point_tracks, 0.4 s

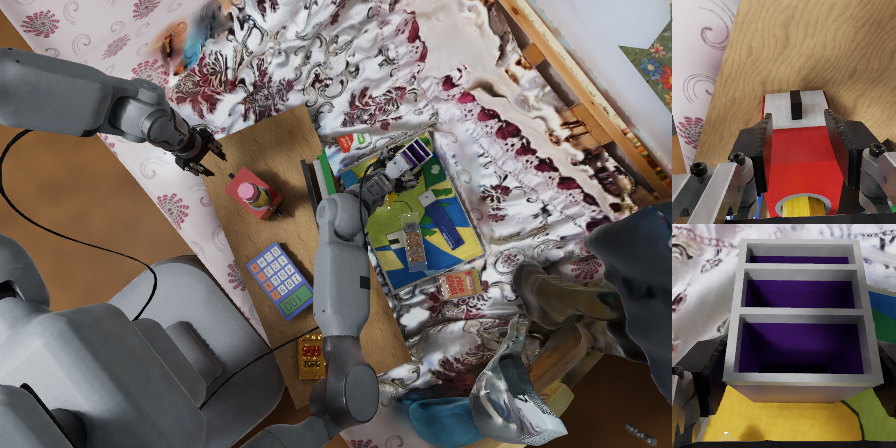R 182 -157 1331, 57 -45 69, 65 76 -4, 70. L -256 -125 1203, 26 24 94, 63 -78 2, 34. Camera 1390, -1 -5 -100
0: (386.2, 178.1, 1.248)
1: (399.4, 144.4, 1.333)
2: (423.9, 172.6, 1.329)
10: (190.4, 146.3, 1.091)
11: (226.1, 157.0, 1.204)
12: (210.5, 176.2, 1.202)

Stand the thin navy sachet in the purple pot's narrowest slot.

0: (382.0, 181.6, 1.236)
1: (395.7, 147.5, 1.321)
2: (420.3, 175.9, 1.317)
10: (190.4, 146.2, 1.091)
11: (226.0, 157.0, 1.204)
12: (210.5, 176.2, 1.202)
